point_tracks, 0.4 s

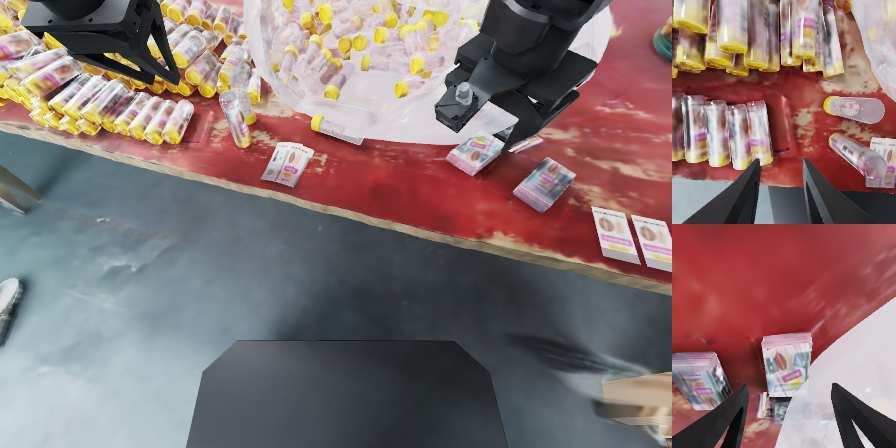R 182 -115 329, 11 43 90, -63 -67 40, 62. L -210 -178 321, 12 23 97, 99 7 -14, 32. Base. Camera 275, 1 -51 -86
0: (542.9, 19.9, 0.221)
1: (516.1, 148.1, 0.313)
2: (458.6, 111.9, 0.345)
10: (39.2, -48.3, 0.205)
11: (178.4, 73.5, 0.317)
12: (139.2, 73.7, 0.324)
base: (0.000, 0.000, 0.000)

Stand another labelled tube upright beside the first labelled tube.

0: (543.3, 18.1, 0.220)
1: (516.2, 147.4, 0.312)
2: (458.3, 110.9, 0.344)
10: (75.5, -45.3, 0.235)
11: (183.1, 78.2, 0.343)
12: (143.8, 78.4, 0.347)
